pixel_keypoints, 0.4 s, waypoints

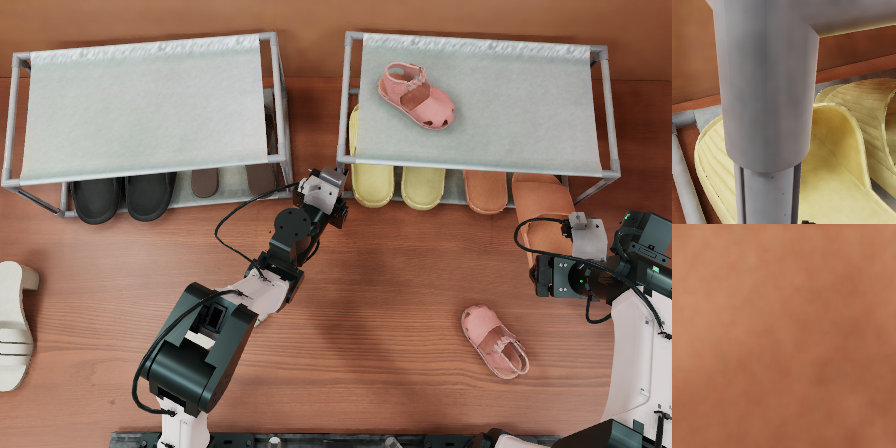R 384 87 851, -5 4 100, 100 3 5, 82. L 8 -95 906, 47 -80 37, 88 46 -13, 12. Camera 969, 0 -28 -96

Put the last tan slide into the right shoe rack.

R736532599686532590728537581 L473501500509427501500420499
